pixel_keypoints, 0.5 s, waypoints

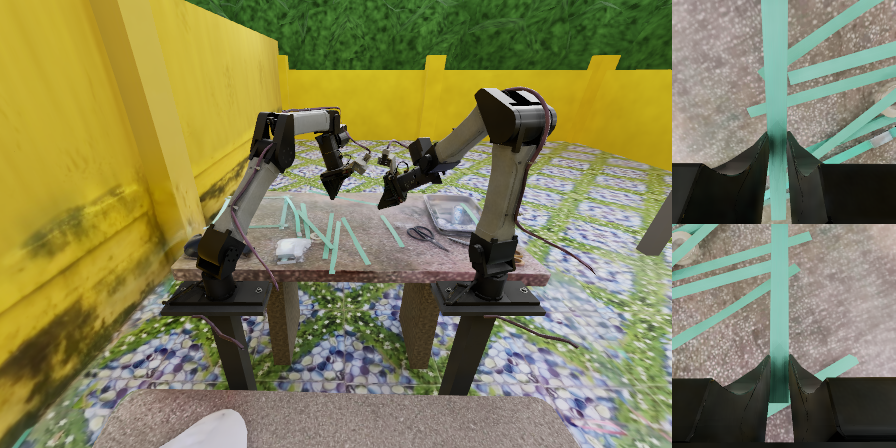R 147 -65 921, -81 32 49, 34 -43 84, 14. L -5 -99 967, 31 89 33, -35 44 -83, 14. Camera 469, 0 -88 -48

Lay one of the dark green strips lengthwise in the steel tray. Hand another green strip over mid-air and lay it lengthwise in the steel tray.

R579449499544472505545468493 L487407501495463487502453514
